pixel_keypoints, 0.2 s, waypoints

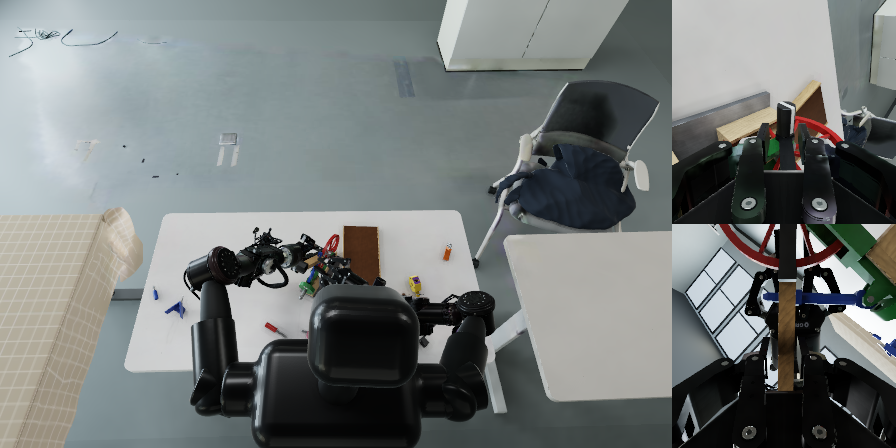R -51 127 1185, -75 -45 48, -39 89 23, 28. L -77 93 1318, 51 -6 86, 32 -92 -25, 30. Camera 1267, 2 -54 -84

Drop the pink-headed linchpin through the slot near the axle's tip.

R527593493502550496494574499 L445553473471534473464556478
